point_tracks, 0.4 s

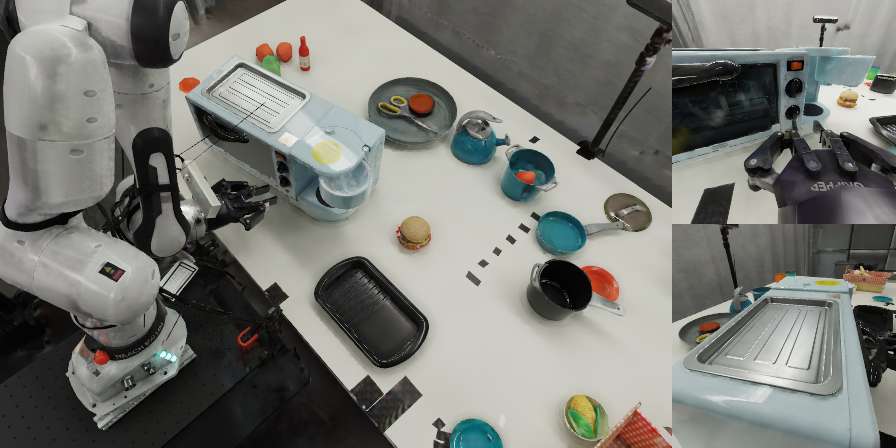R -157 -67 1067, 82 -31 48, 53 72 -44, 34. Camera 971, 0 -52 -86
0: (220.1, 210.6, 1.010)
1: (263.2, 187.1, 1.079)
2: (274.1, 203.3, 1.055)

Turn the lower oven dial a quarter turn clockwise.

0: (234.2, 206.3, 1.017)
1: (271.0, 179.6, 1.092)
2: (284.8, 193.2, 1.070)
